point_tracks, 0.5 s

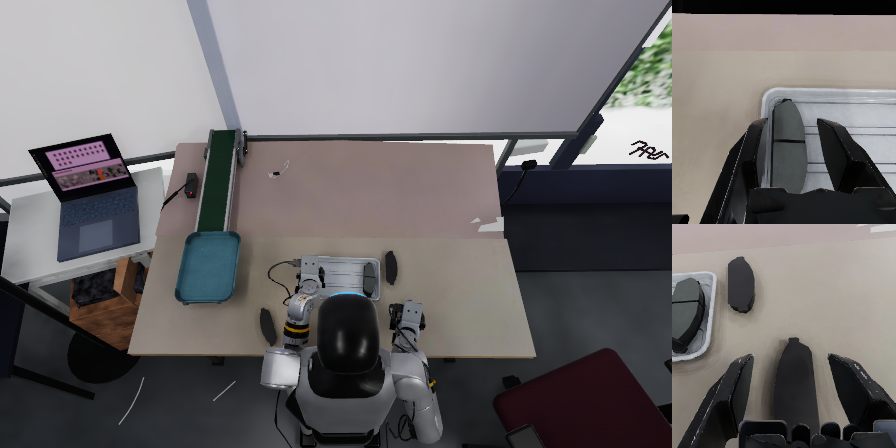R 209 248 1187, 18 -45 87, 98 17 -12, 59. L -69 135 1241, 3 -38 92, 100 3 -2, 39. Camera 1189, -1 -53 -85
0: (406.7, 338.3, 1.082)
1: (394.5, 306.9, 1.191)
2: (421.8, 312.2, 1.182)
10: (309.5, 289.6, 1.130)
11: (323.0, 269.0, 1.241)
12: (303.4, 268.3, 1.242)

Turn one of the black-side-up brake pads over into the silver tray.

0: (406.7, 340.1, 1.086)
1: (394.8, 309.2, 1.197)
2: (422.3, 315.0, 1.187)
10: (309.5, 289.5, 1.130)
11: (322.8, 269.0, 1.240)
12: (303.6, 268.3, 1.242)
